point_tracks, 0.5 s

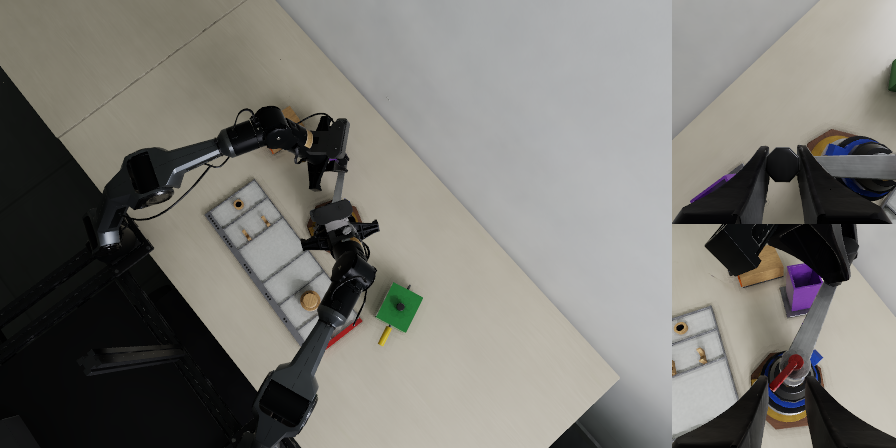R -2 -10 1192, -14 -46 88, 97 -25 3, 26. L 13 -133 1213, 63 25 74, -15 97 -20, 20. Camera 1387, 0 -20 -98
0: (343.7, 246.6, 1.087)
1: (324.9, 222.0, 1.191)
2: (345.4, 216.8, 1.193)
10: (305.7, 144.9, 1.125)
11: (340.6, 172.6, 1.209)
12: (343.3, 155.5, 1.217)

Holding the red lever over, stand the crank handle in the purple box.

0: (345.6, 247.1, 1.087)
1: (326.2, 221.9, 1.191)
2: (347.7, 217.2, 1.193)
10: (305.3, 145.0, 1.124)
11: (341.0, 170.5, 1.208)
12: (343.0, 157.7, 1.214)
